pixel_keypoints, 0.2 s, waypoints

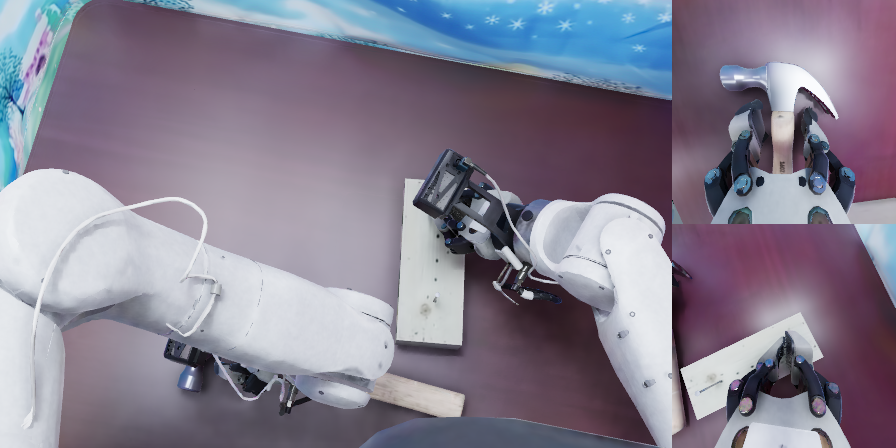R 118 -18 1013, -65 -19 74, 51 -83 23, 0. L -112 148 1010, -50 12 86, 25 -93 27, 49. Camera 1025, 0 -28 -96

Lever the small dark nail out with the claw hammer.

R678518510596502512604482512 L452686505410668499404701510
